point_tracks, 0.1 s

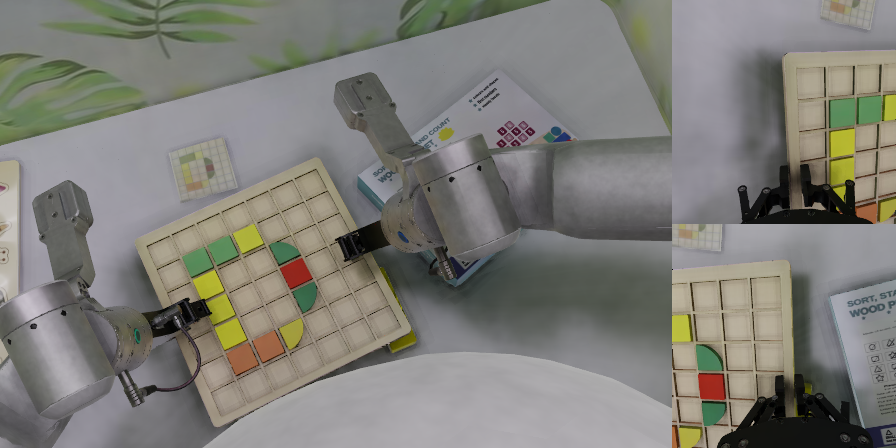R 28 17 883, -29 14 95, 87 -36 32, 9. L -166 106 851, 13 6 99, 86 -50 -9, 11. Camera 904, 0 -35 -94
0: (404.1, 223.9, 0.770)
1: (350.4, 244.9, 0.879)
2: (374.3, 234.7, 0.888)
10: (128.2, 336.4, 0.732)
11: (185.7, 320.3, 0.850)
12: (160.0, 335.0, 0.852)

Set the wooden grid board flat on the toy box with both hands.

0: (434.3, 200.3, 0.776)
1: (381.3, 223.0, 0.887)
2: (397.3, 215.9, 0.893)
10: (164.4, 318.7, 0.736)
11: (211.9, 305.9, 0.854)
12: (195.4, 315.7, 0.856)
